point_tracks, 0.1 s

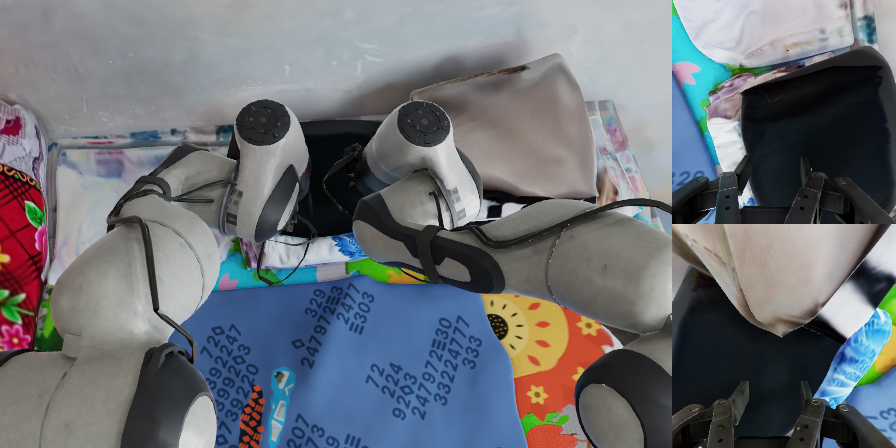R 44 -47 1159, -18 24 95, 51 85 -12, 57. L -73 -37 1151, 5 25 97, 19 -95 23, 56. Camera 1106, 0 -51 -86
0: (377.0, 176.6, 1.045)
1: (349.5, 179.2, 1.164)
2: (371.6, 215.8, 1.155)
10: (286.0, 182.4, 1.035)
11: (298.9, 183.1, 1.160)
12: (290.2, 223.7, 1.143)

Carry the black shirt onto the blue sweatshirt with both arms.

0: (379.4, 180.4, 1.056)
1: (351.2, 182.4, 1.175)
2: (372.9, 218.6, 1.166)
10: (288.5, 185.3, 1.047)
11: (300.6, 185.1, 1.172)
12: (292.4, 225.8, 1.155)
